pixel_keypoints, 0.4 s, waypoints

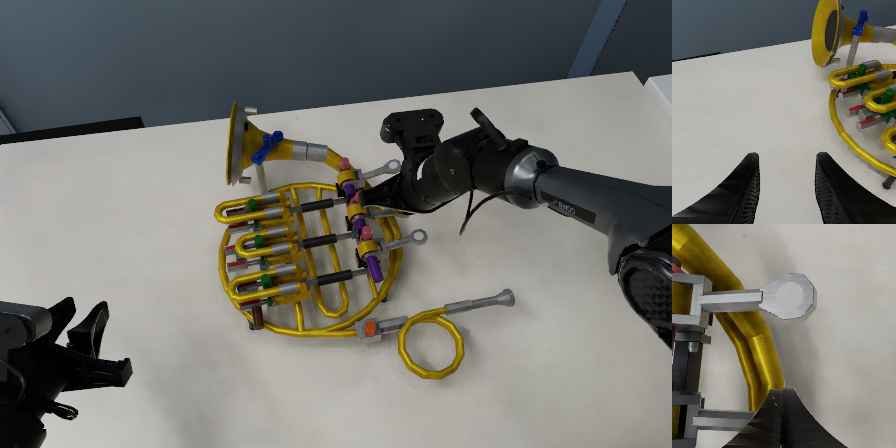R 96 -33 792, -21 18 96, 96 -15 24, 0. L -269 95 586, 13 -51 85, 99 12 -8, 31. Camera 736, 0 -55 -83

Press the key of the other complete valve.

R598440510560476508572473508 L179764500273637500224628500
